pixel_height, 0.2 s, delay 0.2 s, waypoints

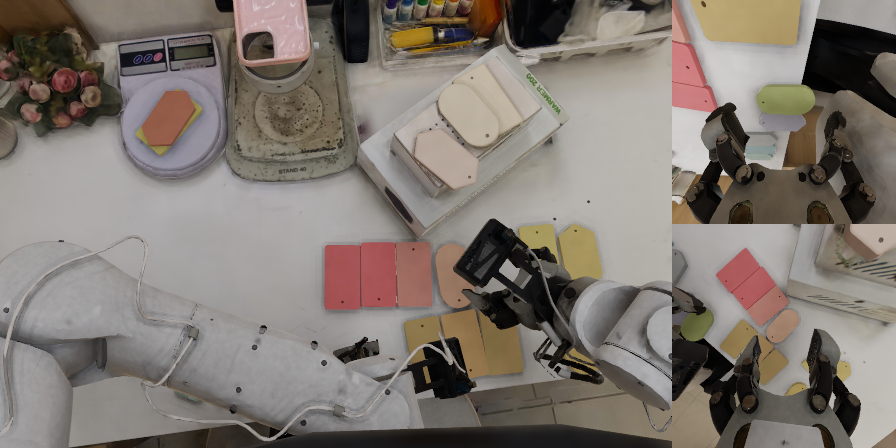R 189 789 84, -47 81 36, 61 0 79, 68. L 40 860 -70, 0 100 0, 24 0 -97, 108. Camera 903, 0 98 18, 100 0 0

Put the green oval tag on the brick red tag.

R485272114500499500501 L365393041499500500501
